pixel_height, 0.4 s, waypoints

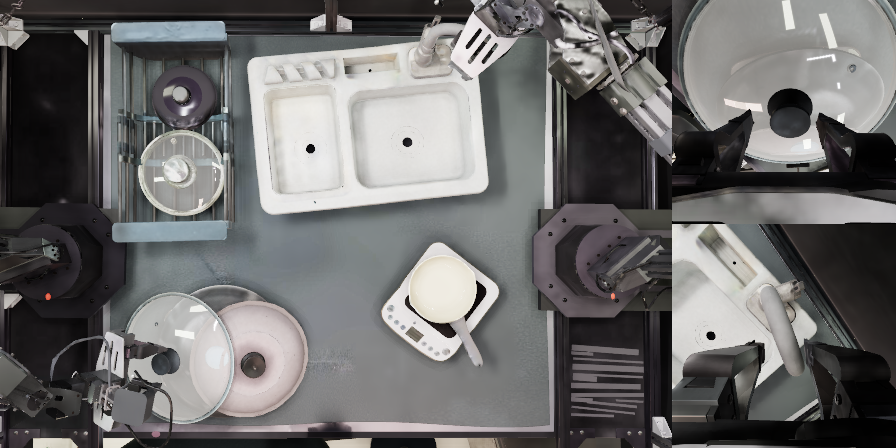R 200 747 282, -16 97 20, 60 -7 80, 33. L -289 871 -229, 55 84 -4, 16 -6 99, 55. Camera 959, 1 100 2, 100 -1 0

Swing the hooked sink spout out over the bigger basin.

R456059212492536509499 L162364081501499501501
